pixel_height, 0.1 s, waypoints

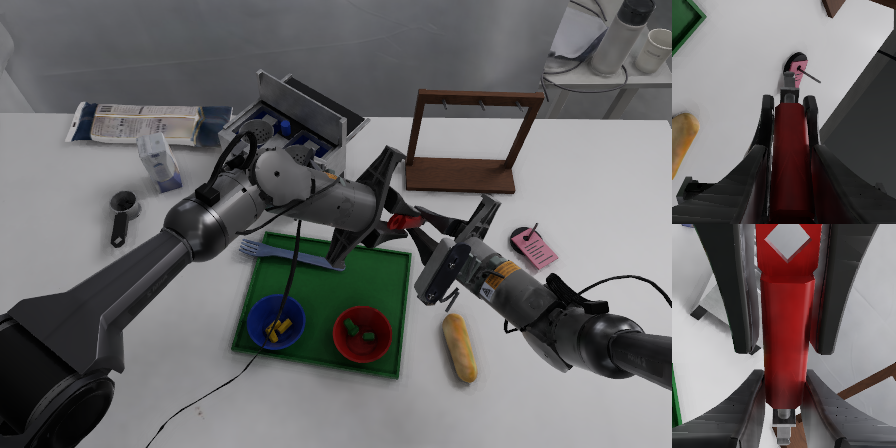R 112 574 372, -58 22 78, 46 -71 54, 19. L 85 544 356, 74 63 21, 45 -71 54, 22. Camera 722, 0 84 54, 100 0 0

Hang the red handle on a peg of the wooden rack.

R419221148500500499481 L403219178499500500515
